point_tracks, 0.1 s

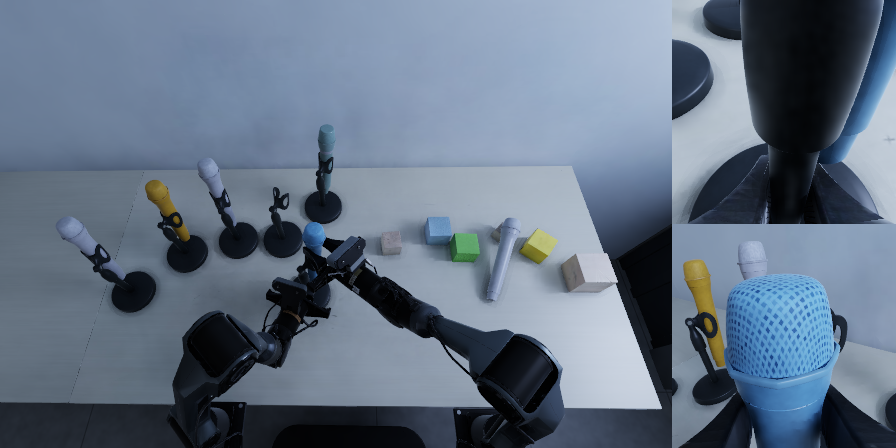R -47 48 813, -74 -49 45, 67 -56 49, 38. L -72 160 961, 30 -50 81, 95 24 -20, 16. Camera 967, -3 -48 -87
0: (356.3, 276.5, 0.759)
1: (305.0, 254.0, 0.799)
2: (323.5, 238.4, 0.828)
10: (289.7, 318.5, 0.864)
11: (314.7, 287.6, 0.957)
12: (301.8, 283.8, 0.965)

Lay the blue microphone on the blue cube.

0: (361.2, 263.9, 0.715)
1: (313.0, 231.7, 0.755)
2: (319.7, 226.2, 0.765)
10: (288.9, 320.1, 0.867)
11: (310.5, 289.7, 0.965)
12: (303.3, 287.5, 0.969)
